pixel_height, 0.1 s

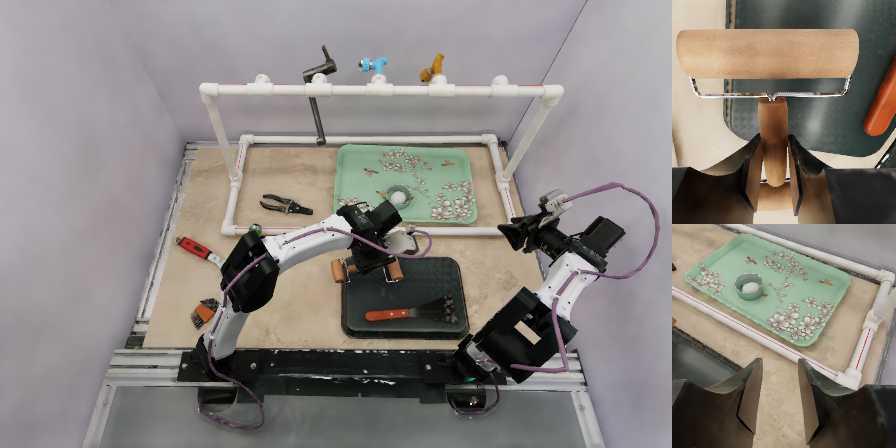R 411 784 463, -48 25 84, 87 0 49, 34. L 67 914 412, 31 95 6, 19 0 -98, 23. Camera 998, -2 86 51, 100 2 0

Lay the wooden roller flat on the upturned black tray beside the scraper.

R509224214500500500499 L382268091500512499488
